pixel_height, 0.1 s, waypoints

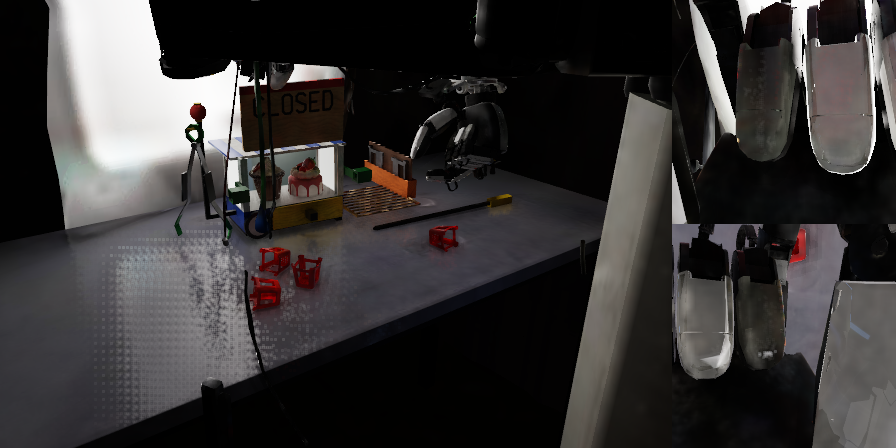R 146 259 873, -80 60 3, -55 -76 33, 23, tips 41 95 67, 43 45 73, 27 74 5, 41 73 -7, 56 69 -19. L -98 139 938, 53 80 29, -41 -6 91, 4, tips 35 -88 70, 36 -58 72, 19 -74 13, 33 -75 -2, 47 -74 -14. Camera 412, 0 38 92, 100 0 0

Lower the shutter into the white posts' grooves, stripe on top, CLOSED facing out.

R439178126514486496508i500500500 L272089263497493491496t500500500
